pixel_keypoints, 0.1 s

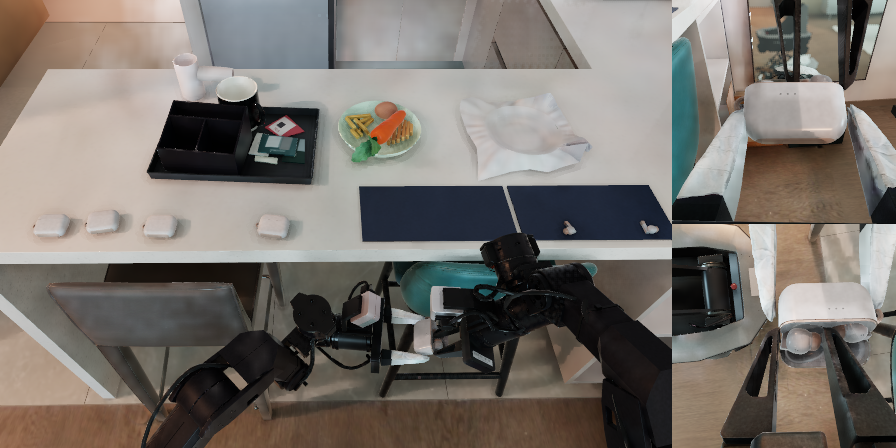R 165 189 742, -59 46 66, 10 -77 63, 28. L 140 186 770, 99 5 -11, -11 77 -63, 60. Camera 749, 1 -62 -79

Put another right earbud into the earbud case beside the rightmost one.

R677638490614696494612656490 L512661500585686517585653484
